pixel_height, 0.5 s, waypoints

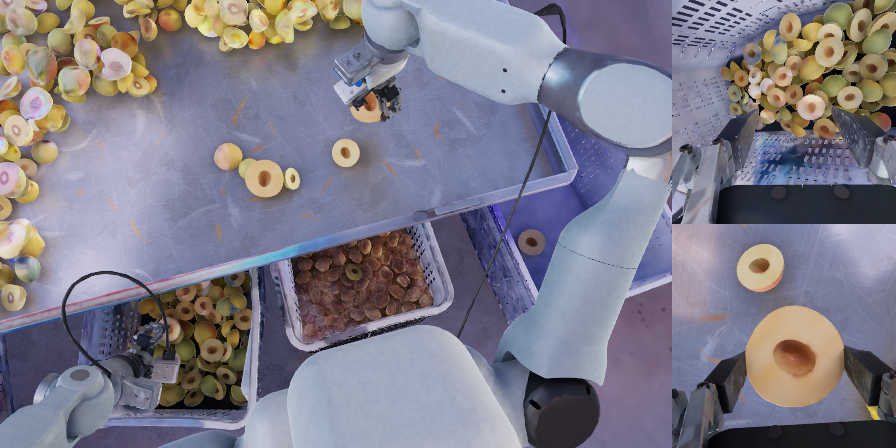R 66 946 507, -5 100 4, -61 -7 79, 76. L -346 1133 75, 13 92 37, -20 39 -90, 66. Camera 1438, 0 96 27, 100 0 0

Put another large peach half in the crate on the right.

R473122517489513498498 L172333436494528493501
